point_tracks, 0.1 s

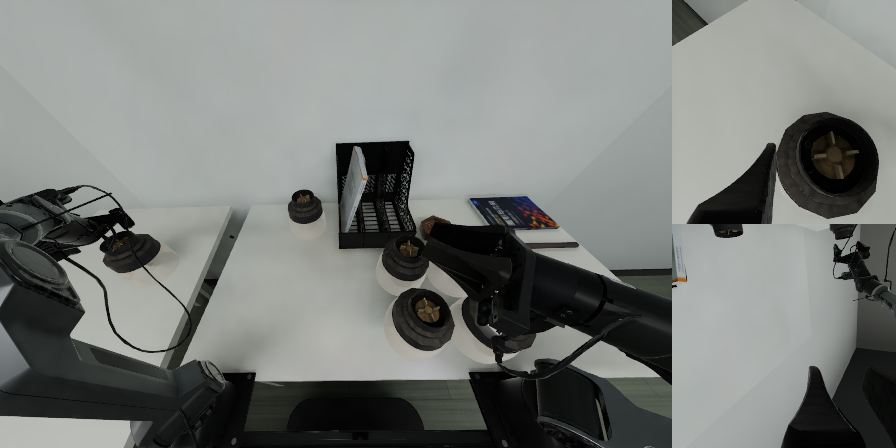R 125 24 234, -84 -38 39, -54 53 -66, 36. L -602 30 481, -50 17 85, 66 -56 50, 99. Camera 539, -3 -68 -73
0: (562.8, 293.7, 0.187)
1: (440.6, 231.1, 0.252)
2: (432.0, 257.6, 0.216)
10: (67.8, 228.7, 0.380)
11: (129.2, 222.8, 0.511)
12: (69.1, 250.5, 0.451)

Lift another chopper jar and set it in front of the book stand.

0: (562.8, 293.7, 0.187)
1: (440.6, 230.9, 0.253)
2: (431.9, 257.9, 0.216)
10: (88.0, 236.8, 0.416)
11: (139.2, 230.8, 0.546)
12: (89.3, 255.0, 0.491)
